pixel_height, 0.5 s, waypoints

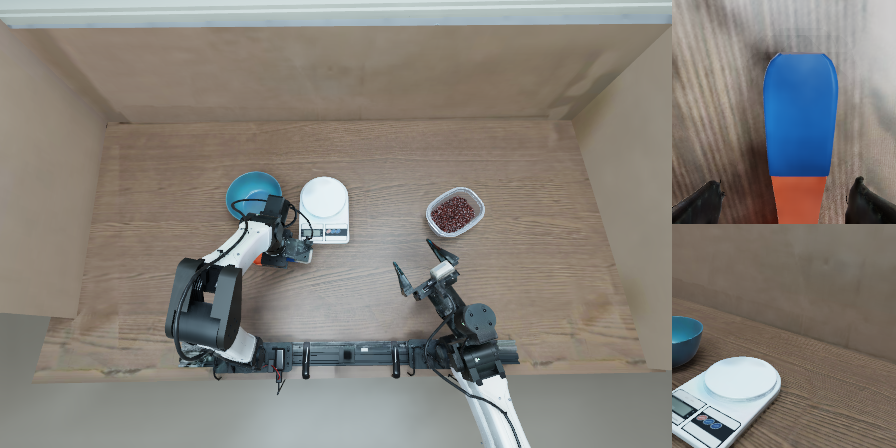R 168 686 181, -54 -2 84, 84 -12 53, 91. L -171 881 236, 0 100 2, -11 2 -99, 50. Camera 912, -1 94 35, 100 1 0

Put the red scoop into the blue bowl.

R414255226 L282257021496500501459
